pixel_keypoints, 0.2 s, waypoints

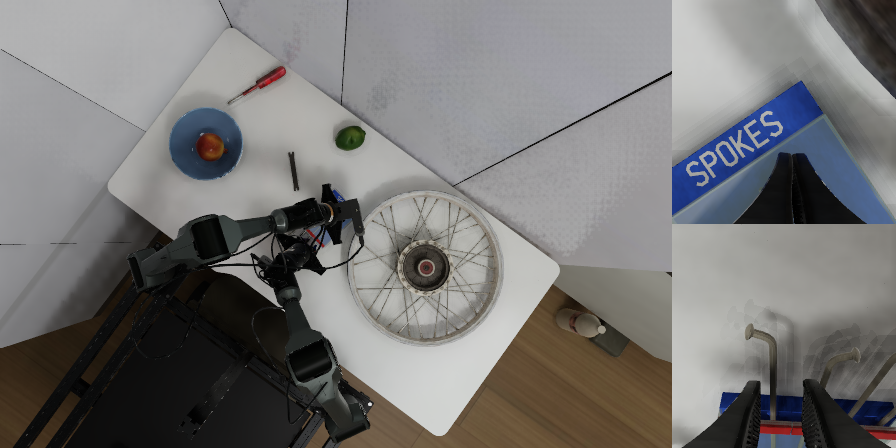R -76 61 1347, 26 -22 94, -76 -65 6, 19. L 15 -28 1344, 35 -2 94, 18 98 -4, 0. Camera 1371, 0 -5 -100

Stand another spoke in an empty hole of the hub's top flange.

R461551502478538503470528502 L489486511503491511502481511
